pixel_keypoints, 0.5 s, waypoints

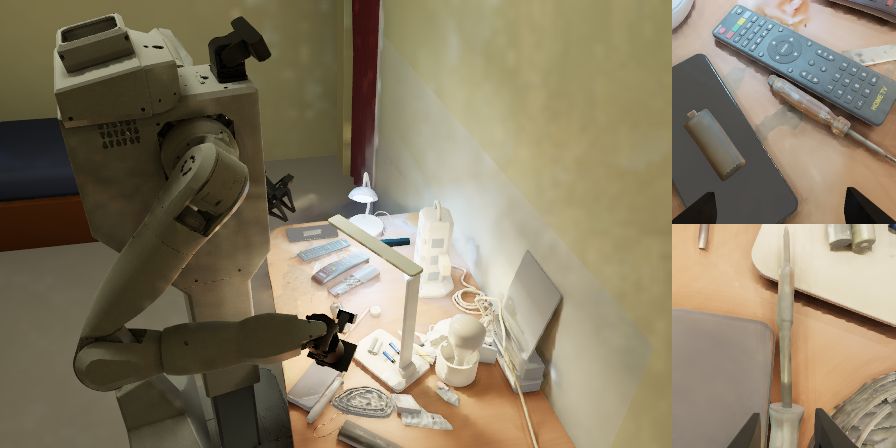R 10 334 1396, 22 49 84, 89 25 -38, 25. L -154 -33 1874, 64 74 19, -39 53 -76, 57. Camera 1141, 0 -83 -56

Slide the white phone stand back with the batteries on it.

R496682509497700510515711508 L428443501447495498459475502
